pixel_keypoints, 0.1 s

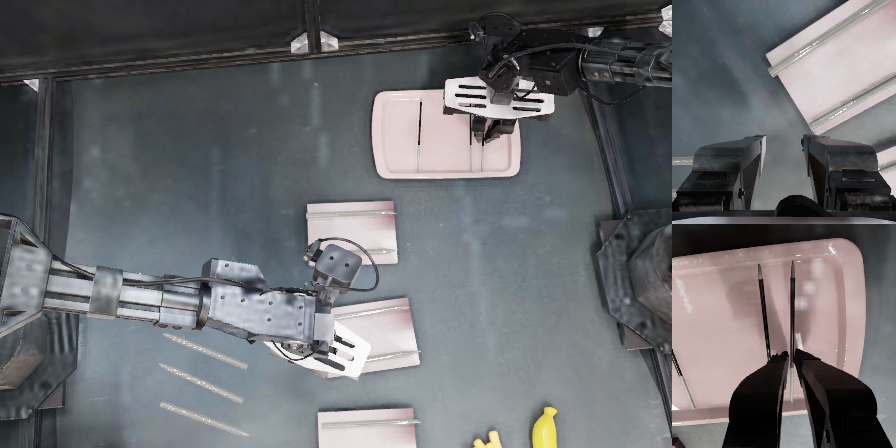R 227 -134 1017, 1 32 95, 100 9 -4, 2. L -37 170 874, 1 32 95, 92 37 -14, 28. Camera 937, -1 -32 -95

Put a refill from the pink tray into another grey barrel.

R665310500641368500653370500 L450667496478695498439682496
